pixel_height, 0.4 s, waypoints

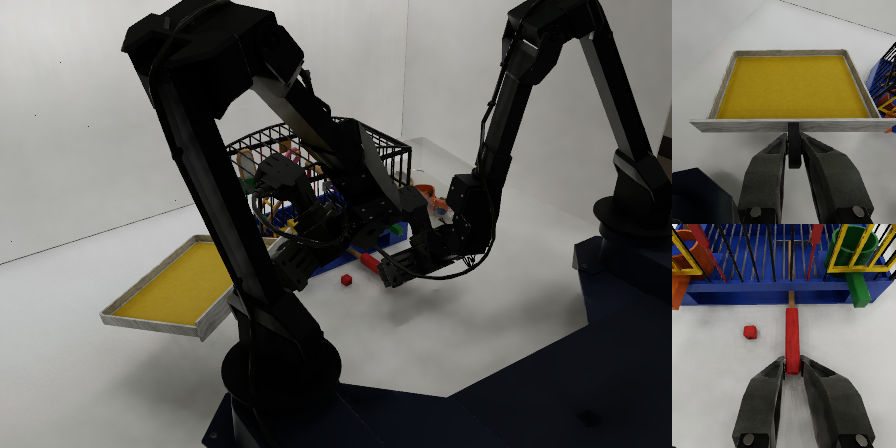R 90 644 953, -44 66 60, 81 1 59, 15. L -89 499 728, -67 68 30, 40 0 91, 12. Camera 668, 0 50 87, 100 0 0

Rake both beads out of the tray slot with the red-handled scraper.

R379267026500499500485 L265280169500500500488
